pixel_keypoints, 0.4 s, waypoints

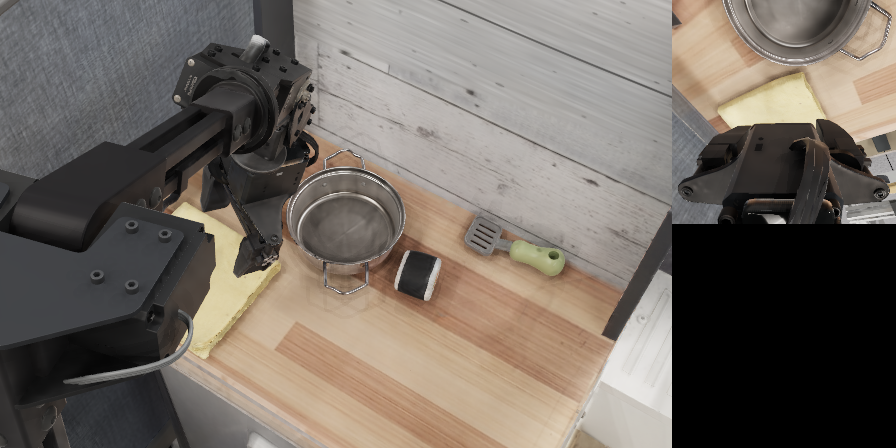R -76 4 667, -25 55 80, 44 80 -41, 51. Camera 615, 0 -57 -82

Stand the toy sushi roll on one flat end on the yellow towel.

R596407503512462506513592494
